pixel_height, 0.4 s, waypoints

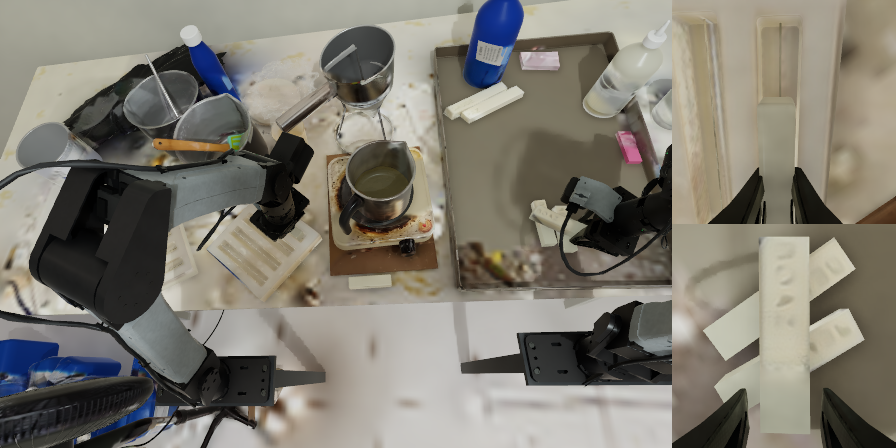R 367 689 249, -29 94 17, 53 1 85, 44. L -202 686 296, -16 98 13, 64 1 77, 18. Camera 727, -13 92 38, 99 14 0

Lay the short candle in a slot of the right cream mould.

R582231038500500500501 L287226040499499497486
